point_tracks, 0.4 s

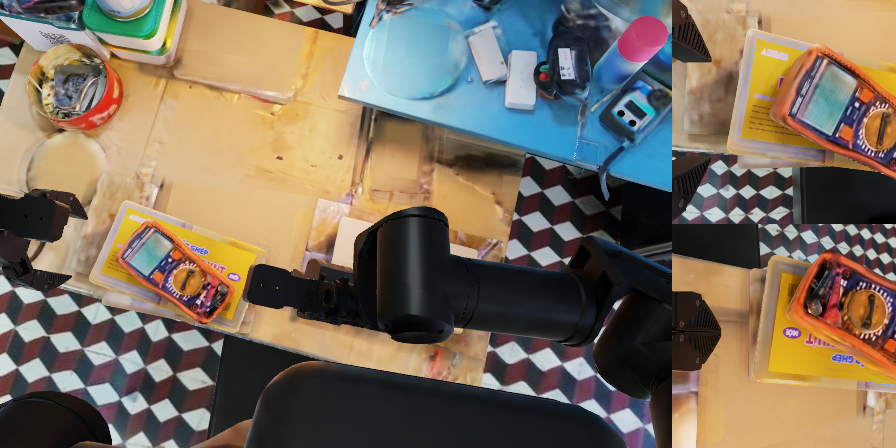R -73 104 822, -41 8 91, 20 -96 17, 0. L -403 34 780, 14 21 97, -18 97 -19, 86. Camera 921, 0 -18 -98
0: (319.1, 291.6, 0.713)
1: (289.3, 294.6, 0.820)
2: (292.0, 282.4, 0.824)
10: (14.5, 230.8, 0.664)
11: (63.5, 280.7, 0.770)
12: (82.6, 213.1, 0.790)

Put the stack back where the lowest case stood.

0: (314.8, 292.1, 0.714)
1: (285.8, 295.1, 0.821)
2: (288.5, 282.9, 0.824)
10: (11.4, 229.7, 0.668)
11: (60.9, 279.7, 0.774)
12: (80.2, 212.1, 0.794)
